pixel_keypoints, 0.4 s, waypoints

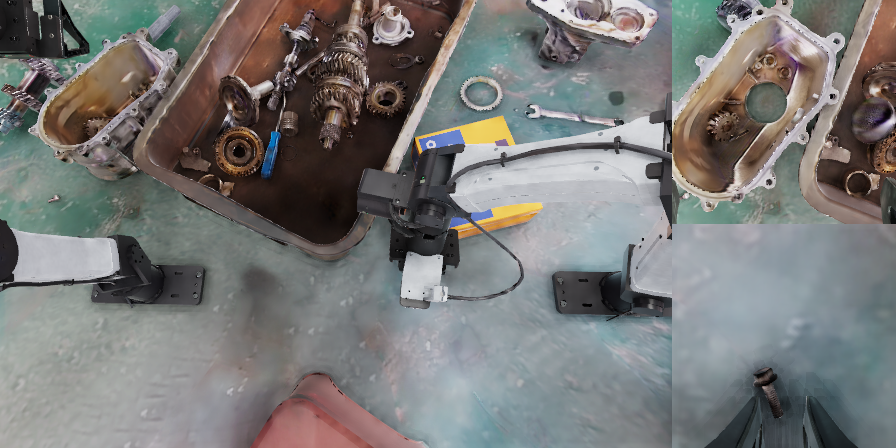R 136 84 681, 3 63 77, -99 -9 11, 22. L -390 -239 544, 9 -13 99, 100 2 -9, 98. Camera 705, -8 -31 -95

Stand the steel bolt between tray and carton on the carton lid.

R593510508594578506572575506 L130182500252233500171236500
